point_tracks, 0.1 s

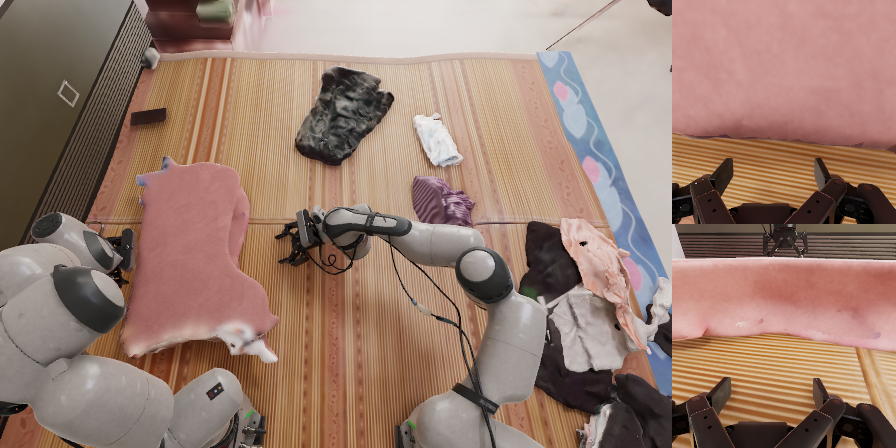R -200 90 1178, -89 35 28, -21 -88 43, 89. L -662 144 1092, -3 41 91, 16 90 -40, 89. Camera 1134, 2 -44 -90
0: (308.1, 238.5, 1.144)
1: (279.7, 265.1, 1.154)
2: (275.5, 236.2, 1.201)
10: (105.3, 257.2, 0.983)
11: (125.9, 286.0, 1.071)
12: (128.5, 253.2, 1.114)

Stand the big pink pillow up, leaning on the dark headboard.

0: (308.2, 238.5, 1.144)
1: (279.7, 265.1, 1.154)
2: (275.5, 236.1, 1.201)
10: (109.6, 255.0, 0.993)
11: (129.5, 285.0, 1.077)
12: (133.0, 252.8, 1.124)
